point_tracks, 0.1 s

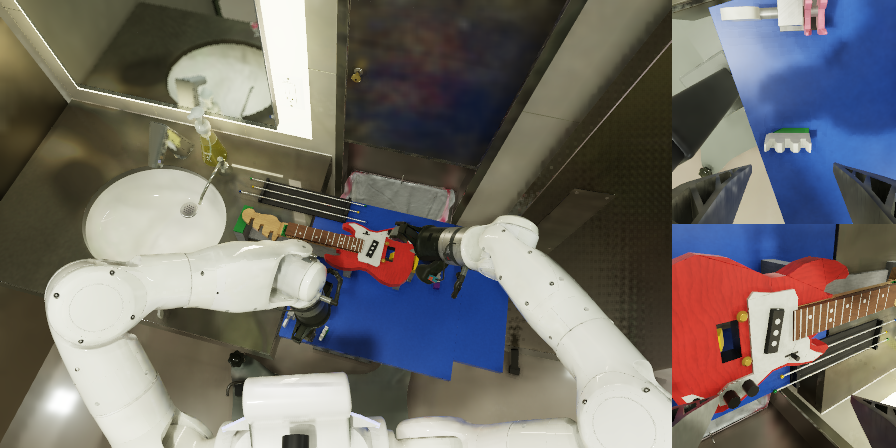R 151 45 964, -48 0 88, -79 -44 -43, 67. L -36 237 1007, 13 51 85, 48 -78 40, 50. Camera 1083, 1 -44 -90
0: (440.0, 246.5, 0.859)
1: (416.5, 252.1, 0.983)
2: (388.9, 235.7, 0.946)
10: (312.0, 307.1, 0.905)
11: (328.1, 311.9, 1.021)
12: (313.5, 338.0, 0.993)

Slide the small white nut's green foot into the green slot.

0: (439.9, 246.5, 0.859)
1: (416.6, 252.2, 0.983)
2: (388.8, 235.7, 0.946)
10: (311.7, 307.9, 0.906)
11: (327.8, 312.3, 1.022)
12: (313.0, 338.8, 0.994)
